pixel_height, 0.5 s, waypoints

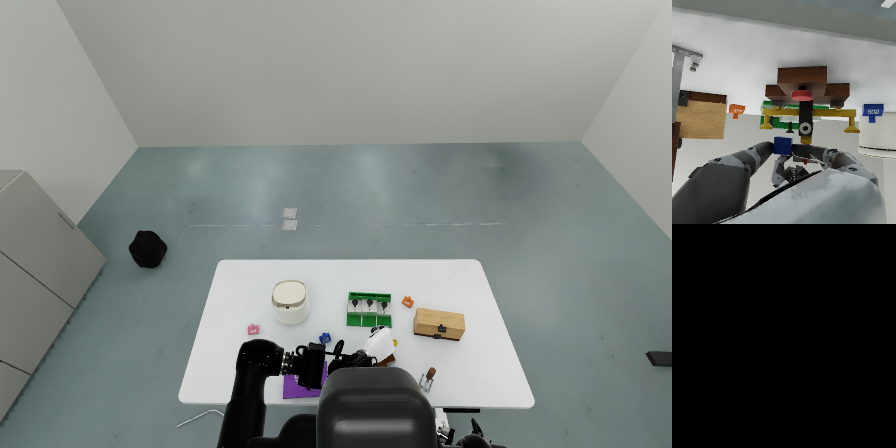R 156 1076 314, -10 48 87, -99 5 -14, 13, tips -25 138 199, -32 170 214, -39 127 163, -60 130 156, -81 134 150. L 102 1065 435, -11 94 33, 94 -1 34, 9, tips 29 119 189, 30 166 198, 37 127 148, 58 132 141, 79 136 135. Camera 1126, -2 73 68, 100 3 0

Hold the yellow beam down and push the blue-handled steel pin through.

R390379036500494498487i500500500 L376346060500501500491
